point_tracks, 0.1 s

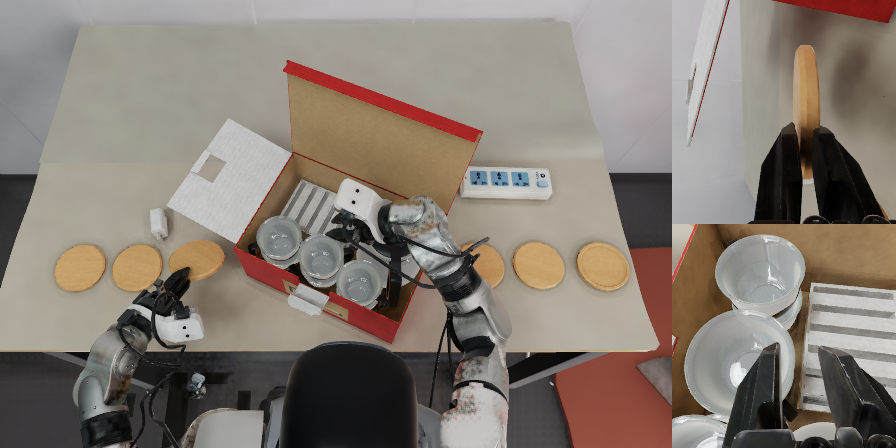R -2 8 807, -74 8 67, 29 -86 42, 21. L -249 87 820, 36 -61 71, 1 76 65, 7. Camera 876, -1 -43 -90
0: (394.4, 222.8, 0.726)
1: (331.1, 239.7, 0.798)
2: (338.2, 218.3, 0.815)
10: (140.8, 330.7, 0.735)
11: (188.6, 281.4, 0.829)
12: (185.2, 270.3, 0.811)

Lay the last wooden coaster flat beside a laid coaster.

0: (384.2, 222.6, 0.734)
1: (321.6, 239.8, 0.803)
2: (328.0, 219.3, 0.820)
10: (150.0, 331.1, 0.751)
11: (190.2, 280.5, 0.845)
12: (188.4, 272.5, 0.832)
